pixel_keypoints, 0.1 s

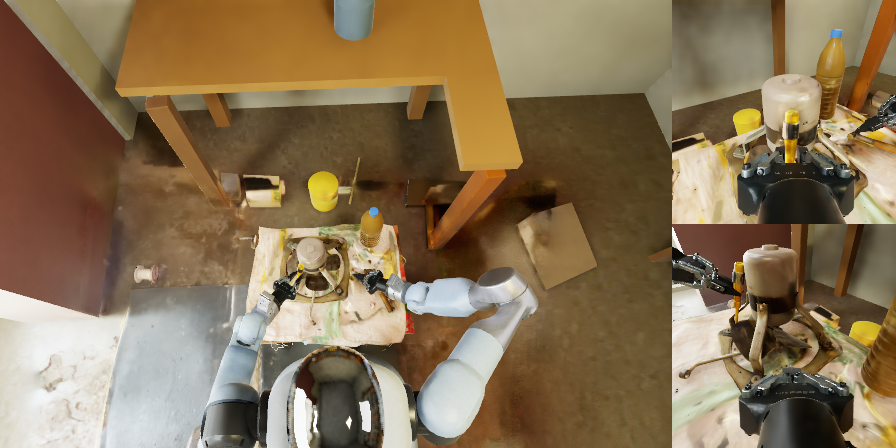R 70 196 1456, -71 -16 69, 51 -79 34, 0. L -132 181 1400, 46 -49 75, 85 47 -22, 19. Camera 1503, -1 -39 -92

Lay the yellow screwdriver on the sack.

R542589500517579500519573500 L446603499467575501462571498
